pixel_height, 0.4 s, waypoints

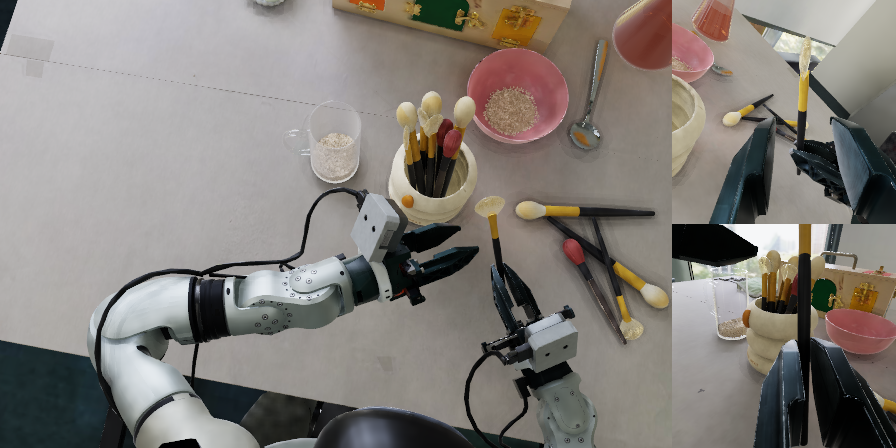R 189 788 146, -38 -4 92, 92 -5 38, 6. L 132 729 171, 92 10 37, 36 -58 -73, 35. Camera 908, 0 97 25, 100 0 0

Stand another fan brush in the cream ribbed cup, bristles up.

R502274121500500500494 L490227181497500499499
